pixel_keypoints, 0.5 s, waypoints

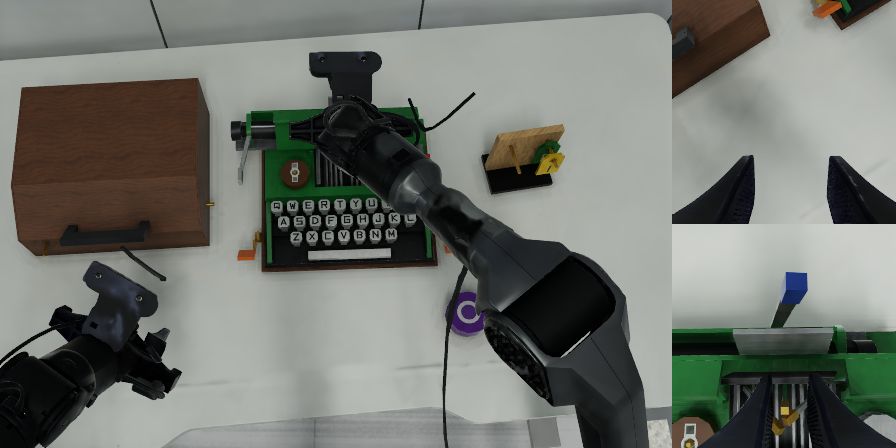R 16 -125 928, -1 -18 98, 100 -2 1, 16. L -215 118 820, 16 -12 98, 88 47 -9, 36. Camera 946, 0 -37 -93

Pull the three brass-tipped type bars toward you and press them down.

R514368510503361508519360508 L257705500332676500287636500
